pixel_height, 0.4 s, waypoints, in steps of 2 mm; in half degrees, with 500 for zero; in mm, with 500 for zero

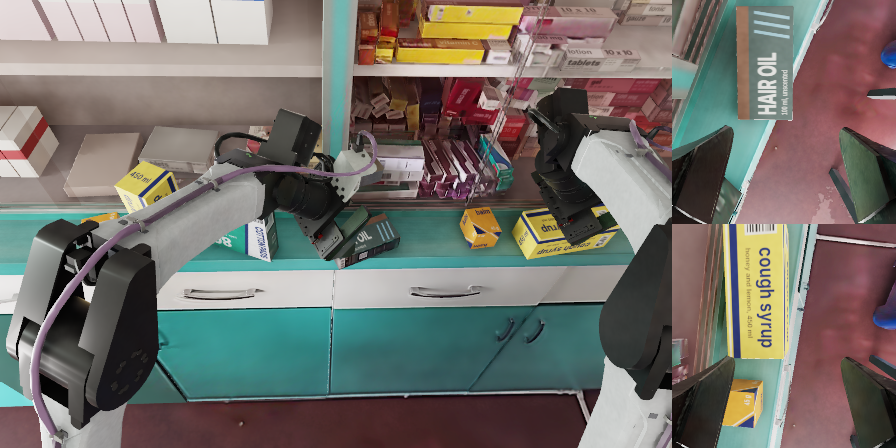R 411 545 468, 67 71 22, 19 11 -97, 87. L 21 574 451, 65 70 31, 43 1 -90, 87. Camera 1591, 2 78 63, 100 -3 0

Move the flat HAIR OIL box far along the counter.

R558211505501499500500 L356229498499501502500
